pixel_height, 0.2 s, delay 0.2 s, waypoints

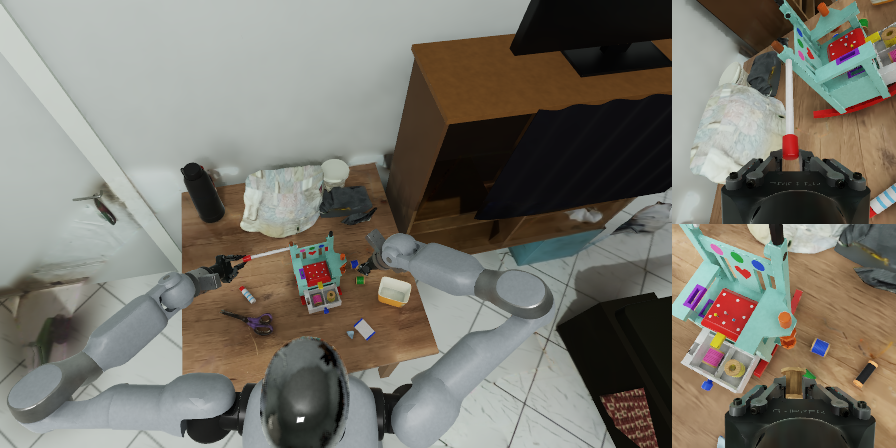R 109 1228 560, -28 93 24, 75 6 66, 18. L -289 1182 573, 45 61 65, 21 63 -75, 19. Camera 1403, 1 86 52, 100 -2 0

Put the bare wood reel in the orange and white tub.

R368273163498518498482 L245259221500500500481
